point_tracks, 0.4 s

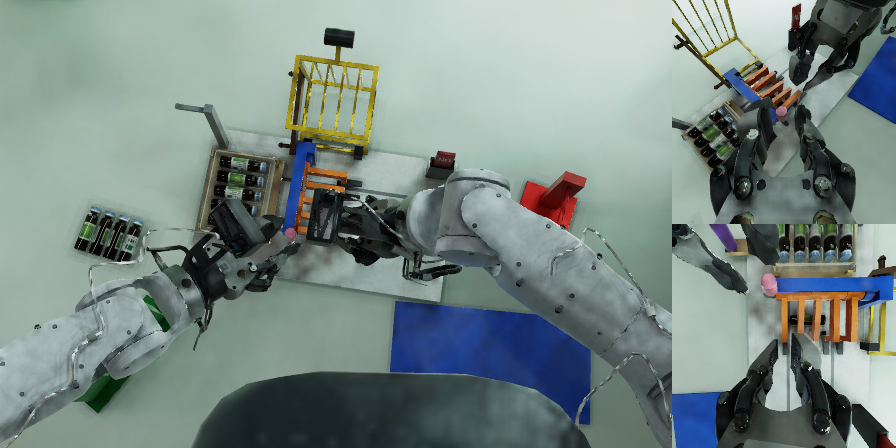R 6 13 984, -63 8 77, 16 -96 23, 15. L -72 20 948, 75 -43 50, 58 79 -19, 25. Camera 1028, 0 -24 -97
0: (400.1, 226.8, 0.892)
1: (338.6, 245.1, 0.980)
2: (342.4, 221.3, 0.988)
10: (210.0, 279.3, 0.888)
11: (293.2, 251.5, 0.944)
12: (274.6, 225.3, 0.953)

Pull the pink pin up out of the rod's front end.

0: (392.4, 228.8, 0.903)
1: (332.5, 247.2, 0.992)
2: (336.4, 223.5, 1.000)
10: (207.2, 280.8, 0.894)
11: (289.2, 252.9, 0.952)
12: (270.2, 227.0, 0.961)
